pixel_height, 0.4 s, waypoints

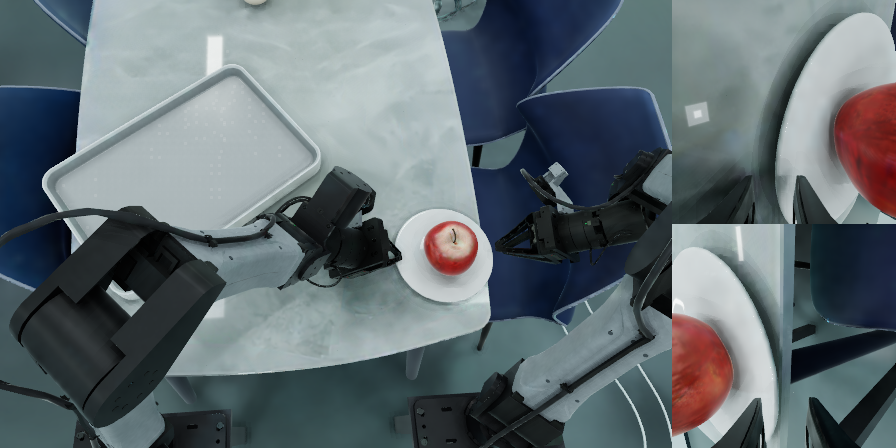R 293 693 262, -70 71 5, 71 70 4, 23. L 105 699 244, 70 71 11, 71 -71 6, 22. Camera 719, 3 92 39, 100 -3 0

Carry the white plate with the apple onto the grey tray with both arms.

R501250022497499502499 L390256022501498501499
